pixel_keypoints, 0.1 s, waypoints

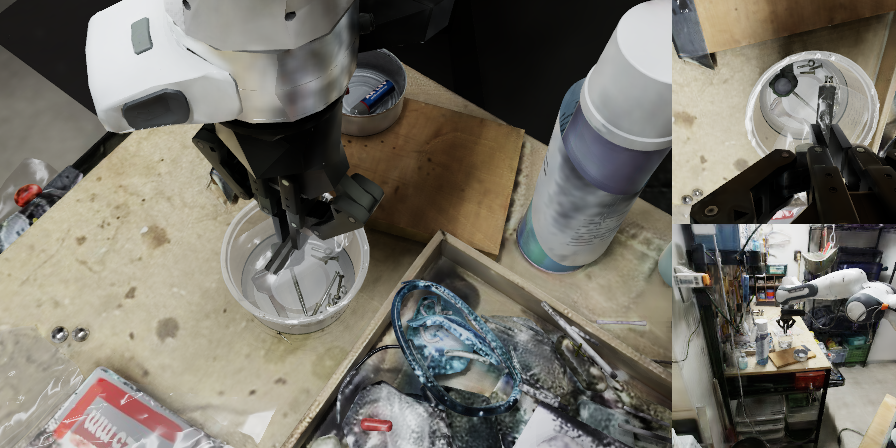R -31 3 496, 1 51 86, 86 44 -28, 11. Camera 552, 0 -45 -89

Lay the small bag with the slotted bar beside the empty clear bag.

R407334503415482501444506504
